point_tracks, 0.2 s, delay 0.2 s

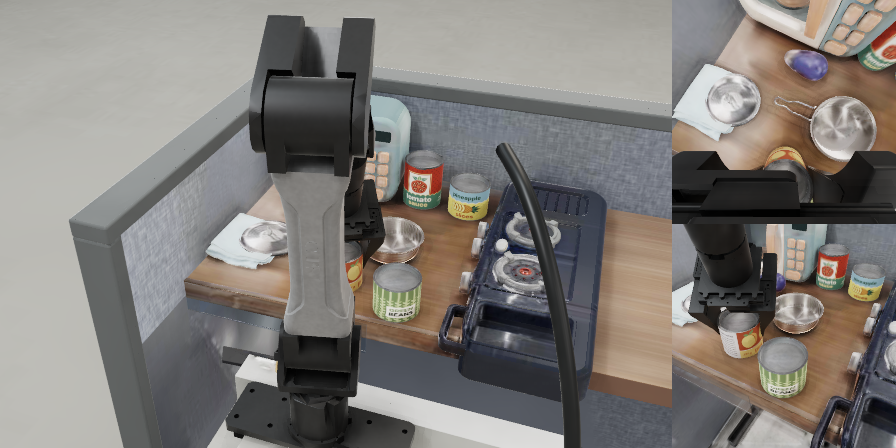R 4 55 1013, -6 54 84, 99 -7 12, 60. Camera 629, 0 -84 -55
0: (344.9, 215.9, 0.912)
1: (310.3, 265.5, 1.008)
2: (367.1, 260.9, 1.018)

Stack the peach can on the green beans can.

0: (345.5, 201.9, 0.900)
1: (313.9, 253.9, 0.996)
2: (364.4, 250.1, 1.004)
